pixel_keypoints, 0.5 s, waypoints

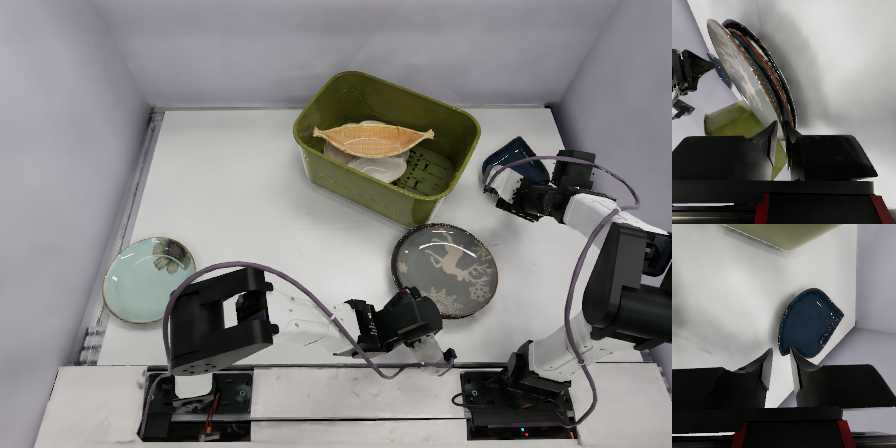R 415 -56 936, -25 -18 95, 36 -93 -8, 28. L 162 150 839, 58 -5 81, -55 71 44, 12. Camera 854, 0 -49 -87

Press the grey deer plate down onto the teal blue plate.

R717475501674482501683449501 L561607479568618491583597500
